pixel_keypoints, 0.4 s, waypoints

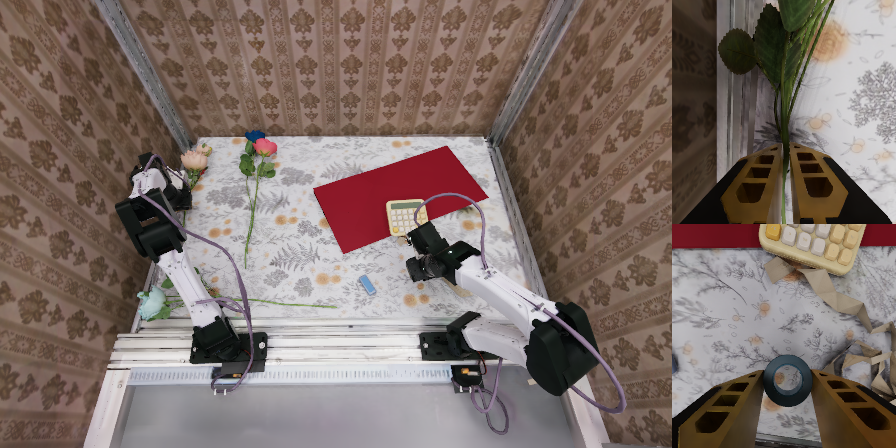R 243 119 943, 2 15 99, 94 -33 3, 40. L -504 -57 1123, -2 27 96, 99 -14 6, 4. Camera 948, -2 -51 -86

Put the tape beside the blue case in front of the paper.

R573590521549580514565573521 L334456500352474500348474500
